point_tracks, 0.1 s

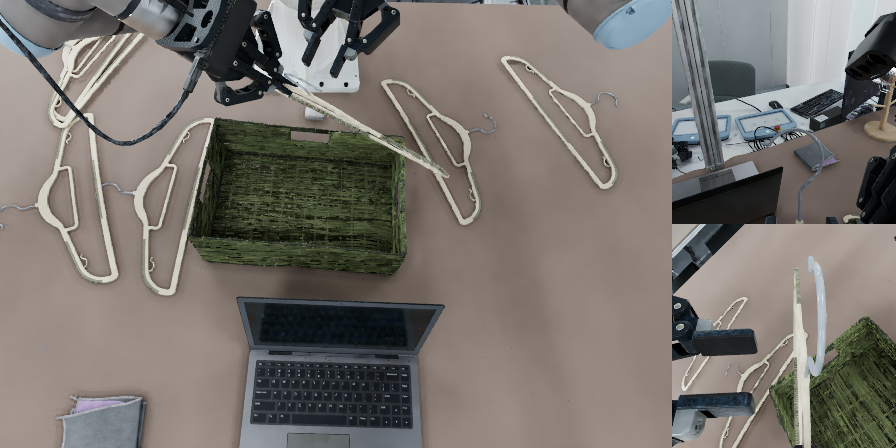R -72 -193 603, 62 23 75, -45 89 10, 5. L -17 -207 550, -42 90 8, -89 -43 13, 36. Camera 824, 5 -42 -91
0: (212.1, 38.0, 0.513)
1: (288.0, 77.3, 0.602)
2: (280.0, 94.0, 0.604)
10: (363.0, -28.1, 0.540)
11: (302.9, 53.1, 0.554)
12: (342.3, 70.1, 0.547)

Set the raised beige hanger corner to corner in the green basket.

0: (211.2, 39.1, 0.512)
1: (286.1, 79.6, 0.602)
2: (280.0, 92.9, 0.603)
10: (380.7, -34.9, 0.575)
11: (335.0, 49.1, 0.588)
12: (373.8, 61.8, 0.594)
